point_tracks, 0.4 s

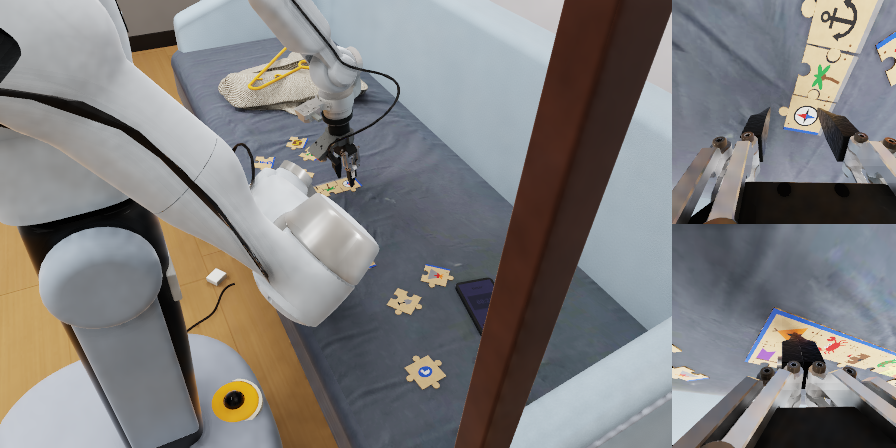R -7 88 1157, 31 44 85, -78 -39 49, 0. L 23 -108 1351, 11 72 68, -60 -50 63, 48. Camera 823, -1 -77 -64
0: (312.6, 243.1, 1.055)
1: (336.4, 268.9, 1.152)
2: (328.9, 264.7, 1.162)
10: (340.2, 138.0, 1.270)
11: (337.0, 173.0, 1.373)
12: (354.0, 185.6, 1.330)

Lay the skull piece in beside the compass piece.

0: (312.6, 243.1, 1.055)
1: (336.4, 268.9, 1.152)
2: (328.9, 264.8, 1.162)
10: (344.7, 147.6, 1.225)
11: (334.1, 185.2, 1.325)
12: (363.7, 196.2, 1.285)
